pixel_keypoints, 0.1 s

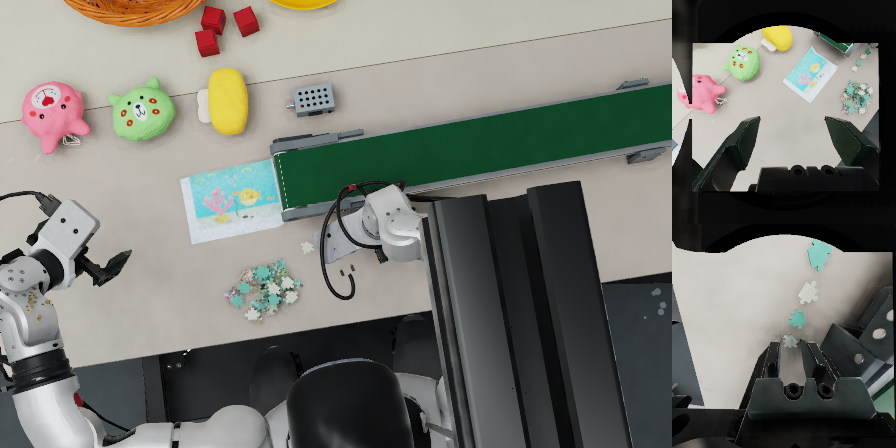R 61 15 1241, 0 16 99, -39 -91 15, 22. L -306 15 1097, 41 -36 84, 77 63 -11, 76. Camera 1240, 0 -16 -99

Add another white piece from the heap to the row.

R543493499546537499533492500 L205573500295551500243485500
